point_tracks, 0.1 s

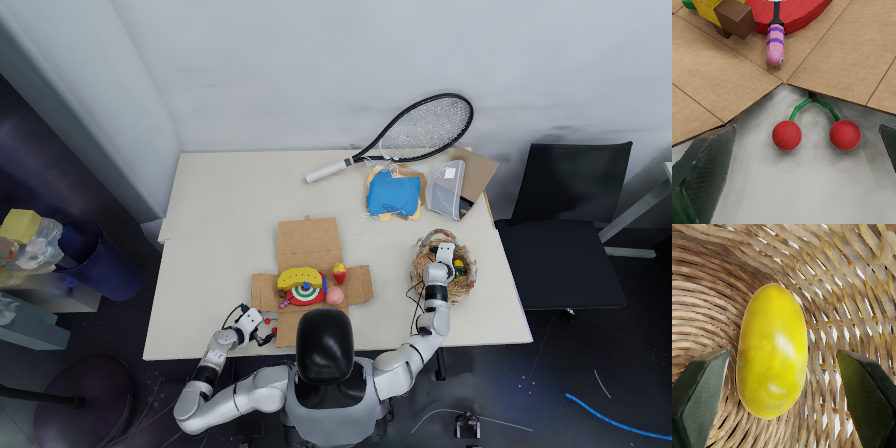R 390 151 1207, 64 4 77, 77 3 -64, 58. L -213 306 1141, 57 -11 82, 66 65 -37, 79. Camera 1174, -1 -50 -86
0: (440.3, 272.6, 1.114)
1: (444.3, 269.2, 1.232)
2: (467.7, 271.8, 1.182)
10: (236.1, 337.5, 1.043)
11: (276.5, 335.8, 1.122)
12: (257.4, 311.5, 1.159)

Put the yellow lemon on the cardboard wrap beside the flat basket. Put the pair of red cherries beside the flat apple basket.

0: (440.8, 273.4, 1.130)
1: (445.0, 269.9, 1.247)
2: (468.1, 272.3, 1.197)
10: (241.1, 338.1, 1.060)
11: (280.4, 337.0, 1.140)
12: (261.4, 313.0, 1.178)
